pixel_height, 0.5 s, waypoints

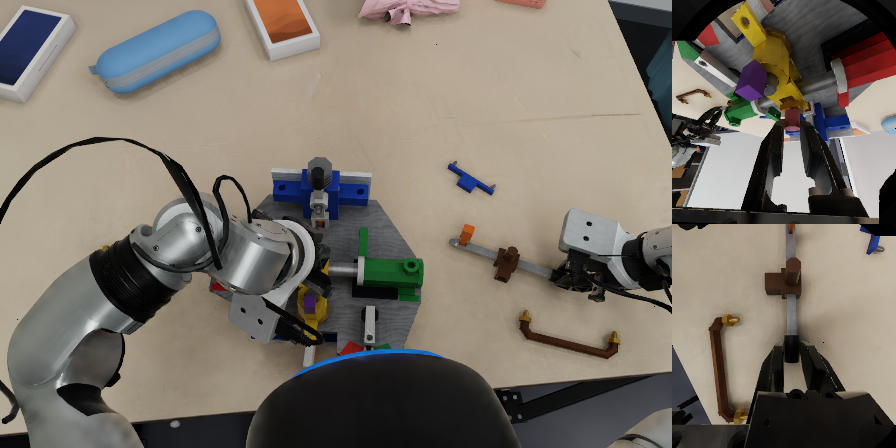R 298 679 279, -45 87 18, 36 0 93, 17. L -23 551 257, 28 86 43, -84 0 55, 16. Camera 696, 0 89 46, 100 0 0

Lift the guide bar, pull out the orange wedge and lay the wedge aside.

R576281016499500500483 L316251146500500500518
